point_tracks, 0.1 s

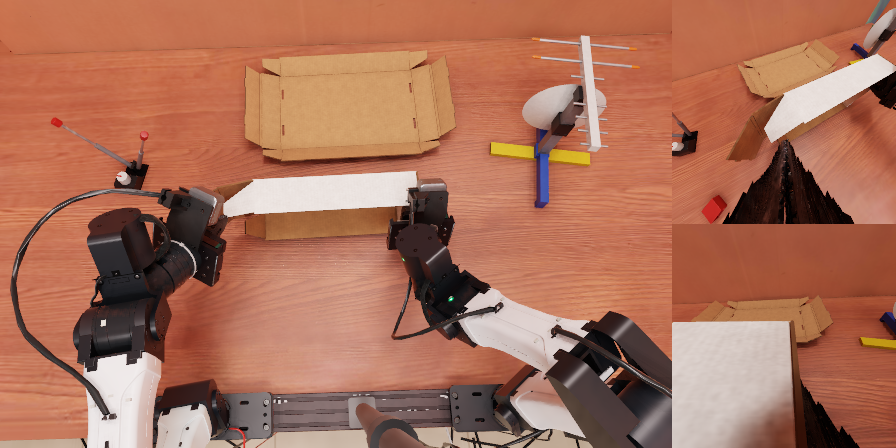R 129 -45 820, -8 -76 65, 100 -5 6, 8. L -173 1 711, 38 -48 80, 89 42 -17, 0. Camera 885, -1 -33 -95
0: (425.0, 253.7, 0.742)
1: (403.2, 198.1, 0.819)
2: (419.4, 197.3, 0.821)
10: (166.9, 268.7, 0.616)
11: (225.6, 227.2, 0.709)
12: (214.2, 221.6, 0.713)

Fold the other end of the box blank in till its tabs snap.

0: (430.5, 258.4, 0.754)
1: (414.7, 204.9, 0.835)
2: (426.2, 204.5, 0.835)
10: (164.9, 267.5, 0.610)
11: (224.3, 224.1, 0.702)
12: (212.7, 218.4, 0.705)
